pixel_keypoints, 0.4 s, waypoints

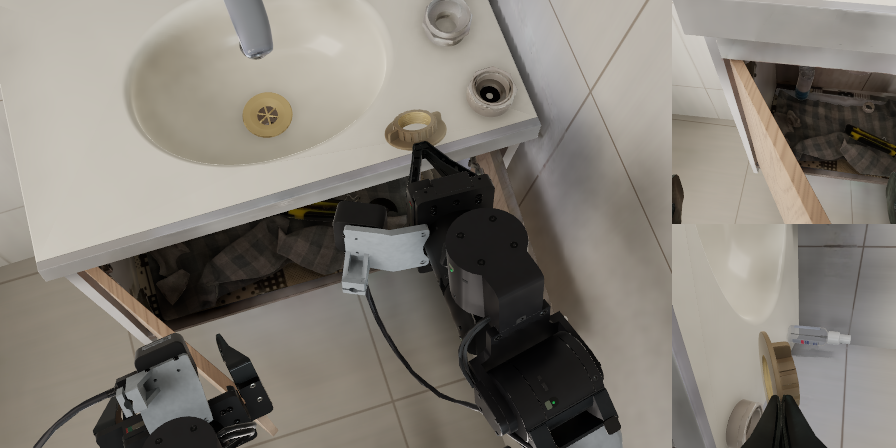R 79 -60 757, -24 -76 60, -9 -60 -80, 2. L -153 137 782, -35 -57 75, 91 -41 11, 98. Camera 1245, 0 -31 -95

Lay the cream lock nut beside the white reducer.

R612475529587343530588322536 L367863500
